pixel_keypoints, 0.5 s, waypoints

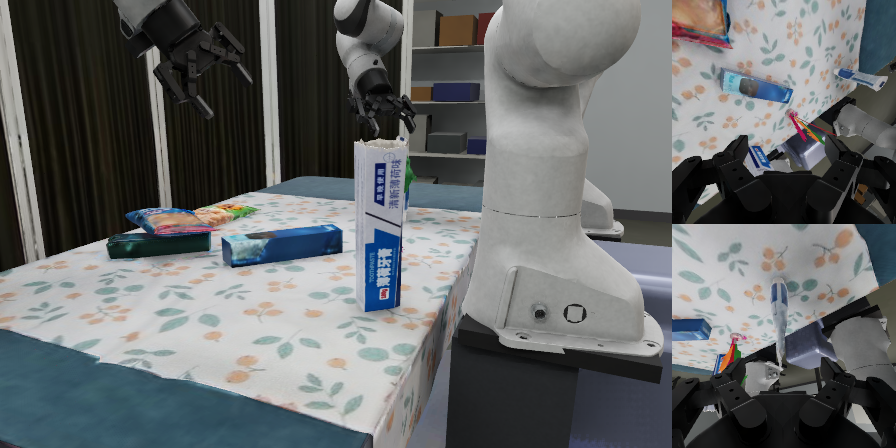R 133 -212 1124, 31 84 -44, 92 -14 37, 85. L -173 -203 794, 58 73 36, 57 -68 47, 85. Camera 282, -1 -97 -25

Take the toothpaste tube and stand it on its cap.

R534289512530346512572342513 L342215500415285501370341499
